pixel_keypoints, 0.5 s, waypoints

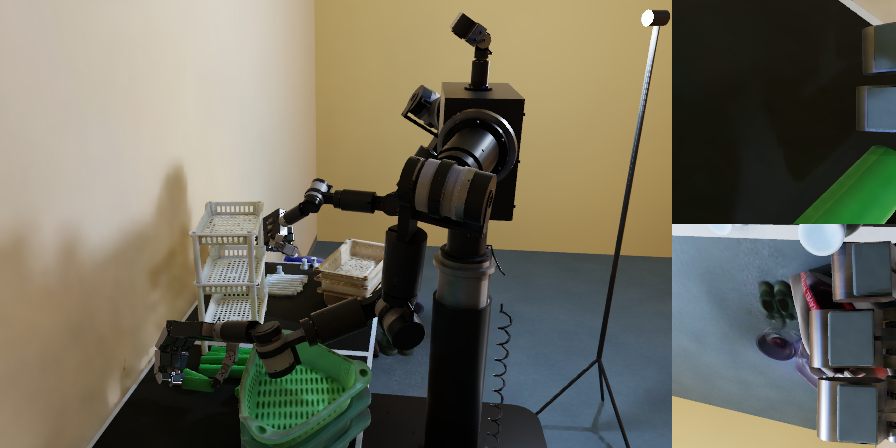R -162 96 2227, 75 32 58, 51 28 -81, 15, tips -111 -70 127, -98 -97 123, -67 -106 121, -45 -125 114. L -330 382 1456, -3 99 -16, -100 -2 6, 58, tips -108 56 138, -133 142 132, -91 141 136, -68 160 128. Camera 920, 0 -94 -34

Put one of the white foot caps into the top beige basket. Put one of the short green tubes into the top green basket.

R460497459487513454489517457t500500500i500500500m500500500 L405578473380644488404657470t500500500i500500500m500500500r500500500
